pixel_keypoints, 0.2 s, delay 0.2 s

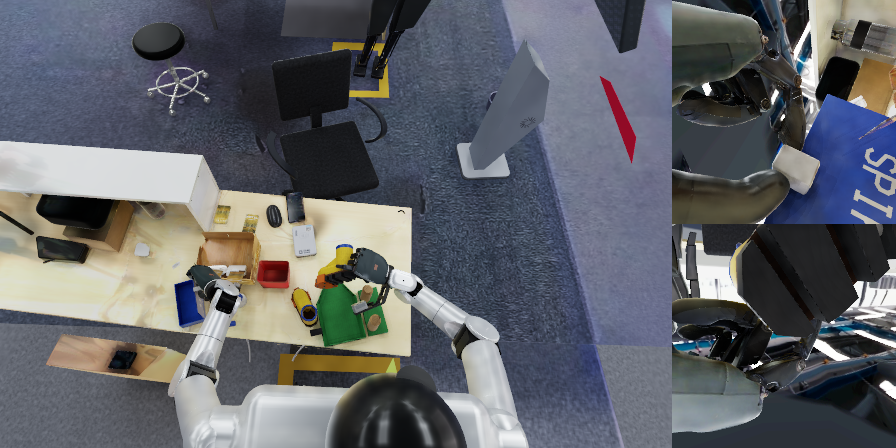R 33 143 1155, -69 -12 71, -64 -35 -69, 54, tips 23 86 132, 2 163 142, -23 94 76, -48 99 82, -69 120 74. L -471 224 1259, -77 48 42, 31 86 -40, 16, tips 20 -66 81, 8 -130 135, -18 -101 65, -33 -120 76, -54 -128 64. Camera 1357, 2 -45 -89

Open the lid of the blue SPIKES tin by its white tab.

R540581500513569486508566515i500499500r500500500 L385576499363602501362595496t500500500i500500500
